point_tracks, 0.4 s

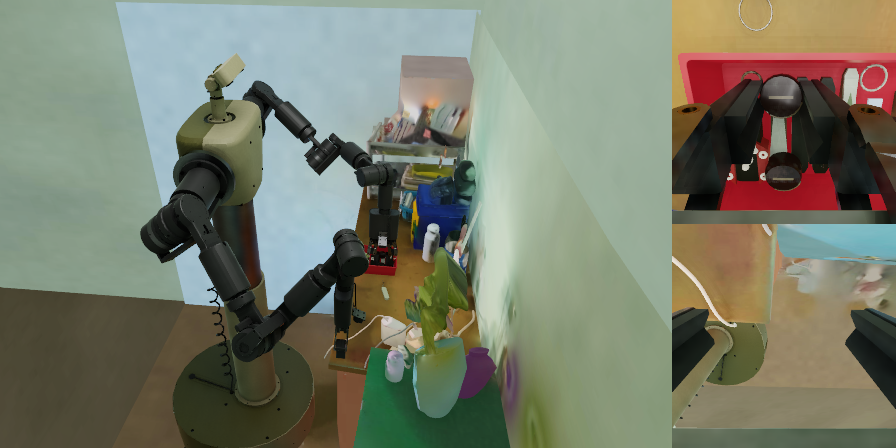R 17 313 1313, -2 81 58, -10 58 -81, 78. L 157 134 1712, 0 86 50, -99 -6 11, 24. Camera 1110, 0 -83 -56
0: (343.6, 310.7, 1.243)
1: (344.1, 329.3, 1.352)
2: (340.7, 358.0, 1.273)
10: (383.4, 233.1, 1.652)
11: (375.4, 262.6, 1.715)
12: (388.2, 263.5, 1.710)

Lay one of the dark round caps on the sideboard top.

10: (383.4, 226.8, 1.638)
11: (376.4, 256.9, 1.700)
12: (387.8, 257.6, 1.695)
